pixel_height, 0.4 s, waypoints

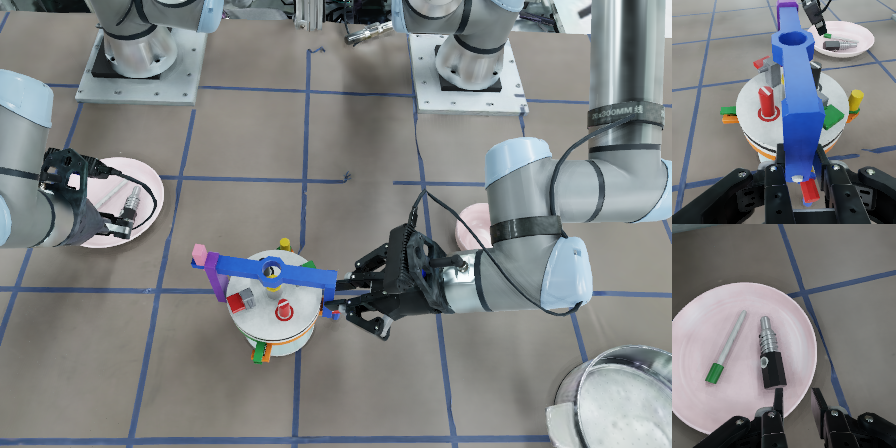R -326 715 404, 11 88 47, 97 0 -23, 27. L 36 650 259, -79 60 12, 16 1 99, 27. Camera 801, 5 86 50, 100 -5 0

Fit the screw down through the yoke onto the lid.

R110221073506480500499 L336295151500500500474
